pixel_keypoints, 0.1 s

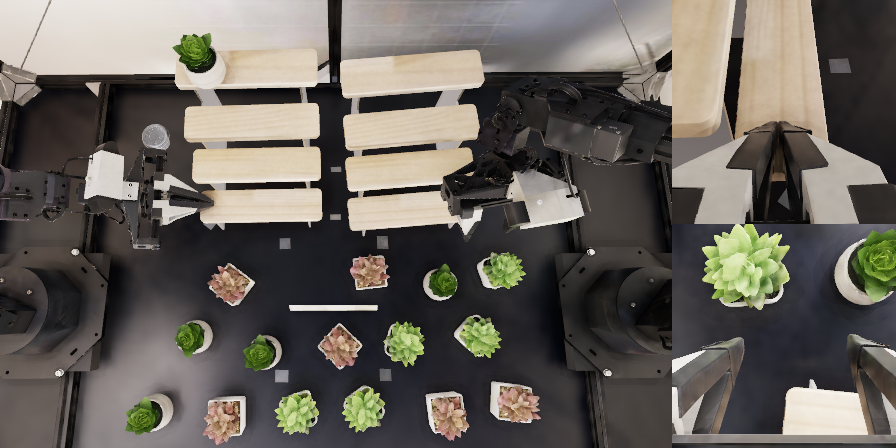R 223 9 613, 8 69 72, -98 17 -6, 57. L -209 -34 669, 92 6 38, 2 98 -20, 0. Camera 713, 0 -21 -98

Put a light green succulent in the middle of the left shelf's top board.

R677439524694518515644544514 L290464506371483509372465510
